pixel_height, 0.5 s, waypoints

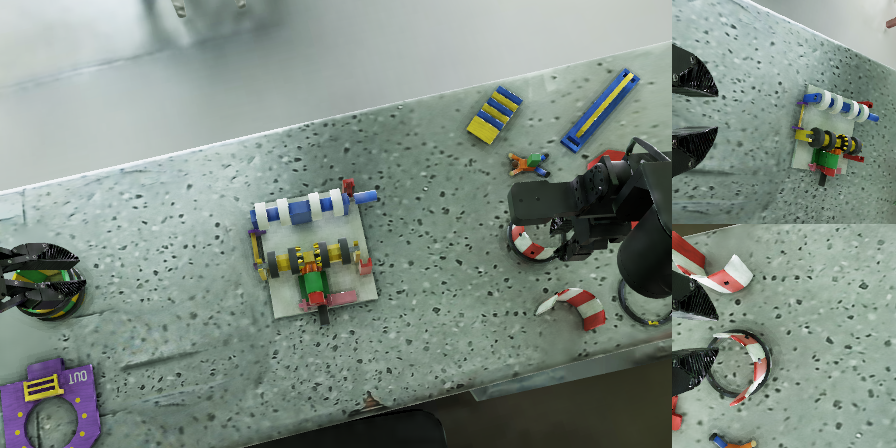R 337 891 269, 0 100 0, -7 0 100, 24. L -352 806 196, 52 82 23, 41 0 -91, 26. Camera 1018, 0 95 31, 100 0 0

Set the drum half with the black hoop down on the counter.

R550250072499502499501 L070275211500500500501
